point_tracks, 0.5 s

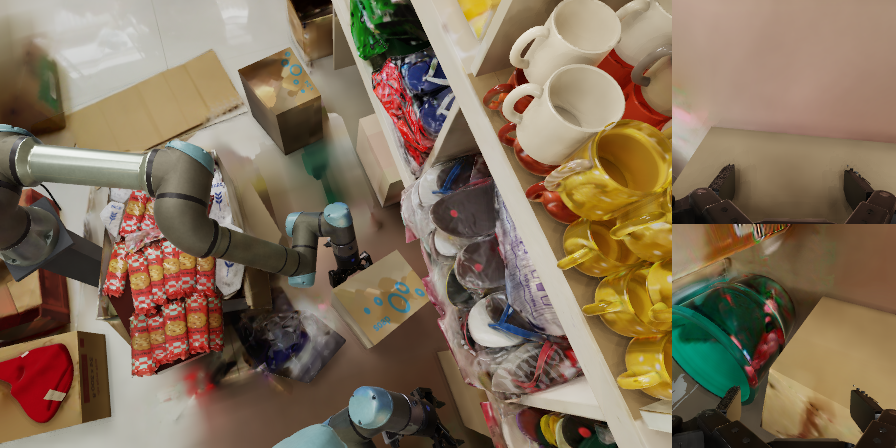R 270 469 1044, 69 38 62, -27 -66 70, 88. L 61 200 1451, 20 74 64, 84 -46 28, 88. Camera 1087, 0 -31 -95
0: (422.2, 418.2, 0.970)
1: (461.8, 447.0, 1.006)
2: (441.1, 402.3, 1.082)
10: (348.1, 259.7, 1.375)
11: (368.2, 277.1, 1.466)
12: (340.8, 293.5, 1.437)

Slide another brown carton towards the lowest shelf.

0: (422.1, 418.2, 0.970)
1: (461.8, 447.0, 1.006)
2: (441.0, 402.3, 1.082)
10: (351.8, 267.1, 1.368)
11: (372.7, 283.6, 1.458)
12: (344.8, 300.0, 1.433)
